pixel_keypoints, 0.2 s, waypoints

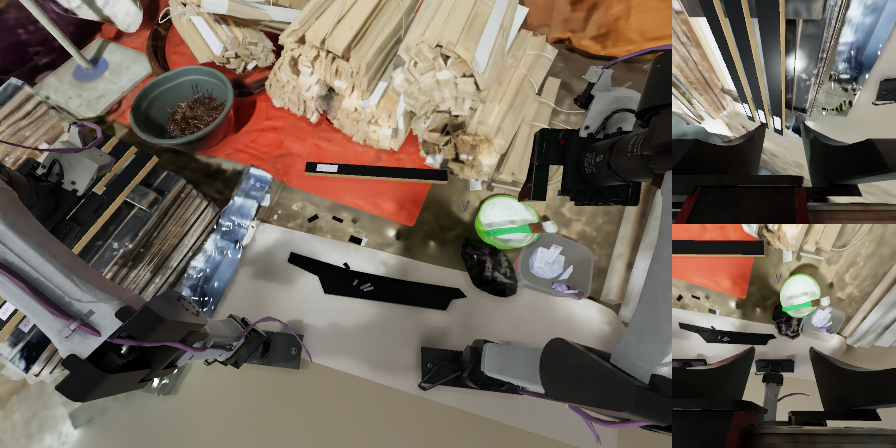R 354 -47 477, 9 -4 99, 99 8 -9, 87. L -451 14 462, -33 14 93, 82 53 21, 55. Camera 749, -5 -41 -91

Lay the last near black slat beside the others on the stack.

R777449499680454500749461499 L164494505247530505197491506
